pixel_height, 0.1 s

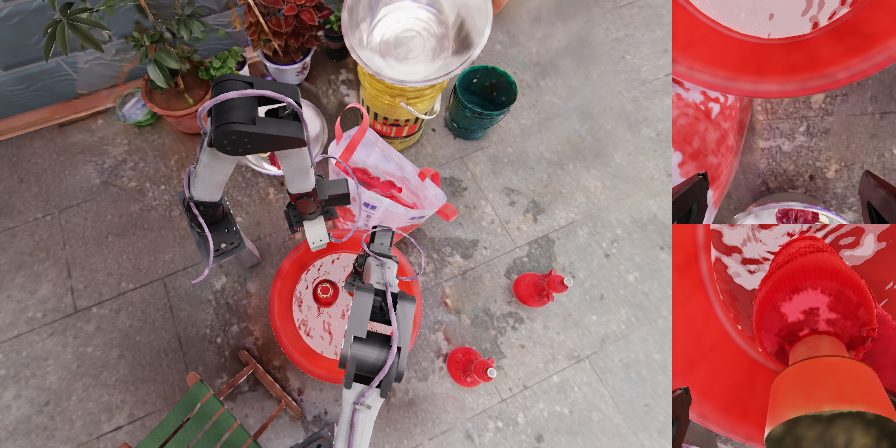R 72 948 171, -13 98 13, -50 4 -87, 89. L -64 874 299, 2 100 1, -94 2 -34, 77. Camera 1167, 0 95 32, 100 0 0

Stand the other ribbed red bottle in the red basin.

R360276219512502525500 L320231290499505503501
